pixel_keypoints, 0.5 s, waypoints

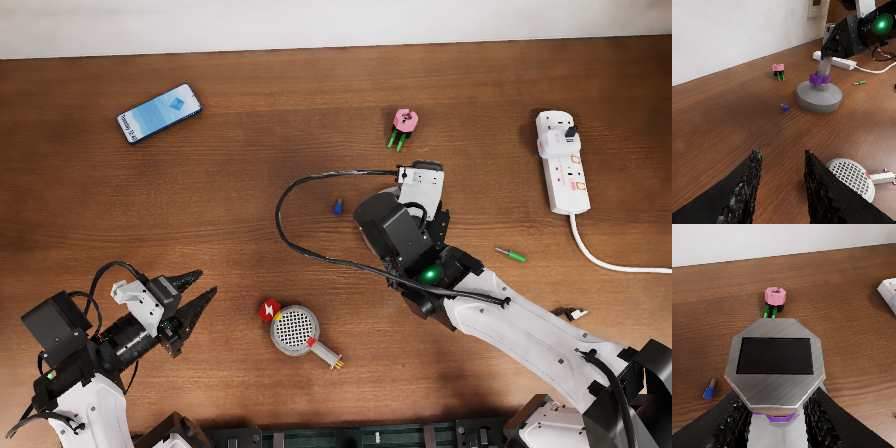R 114 -43 821, 13 -56 82, 99 15 -5, 30. L -188 86 751, 69 -55 48, 71 66 -26, 33. Camera 906, -1 -35 -94

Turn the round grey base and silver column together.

R601519494559461491581451498 L293674500380613499354571501
